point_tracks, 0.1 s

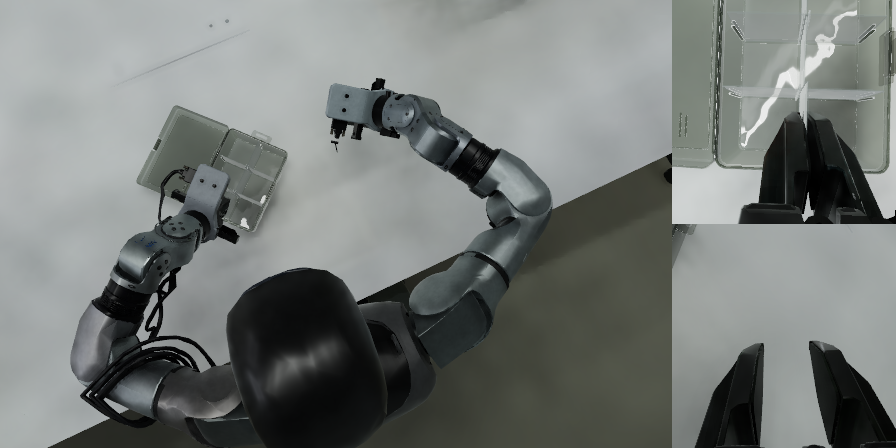R 7 -201 768, -62 -28 73, 20 -96 -20, 24. L -192 -39 785, 21 -39 90, 92 40 -4, 1. Camera 846, 0 -12 -99
0: (390.5, 112.7, 0.681)
1: (337.3, 118.4, 0.772)
2: (342.7, 91.8, 0.763)
10: (190.9, 229.2, 0.677)
11: (230.9, 203.7, 0.784)
12: (219.8, 198.8, 0.785)

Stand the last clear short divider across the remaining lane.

0: (390.4, 112.8, 0.681)
1: (337.3, 118.2, 0.772)
2: (342.6, 92.0, 0.763)
10: (192.3, 229.5, 0.679)
11: (232.0, 204.3, 0.786)
12: (221.6, 199.7, 0.787)
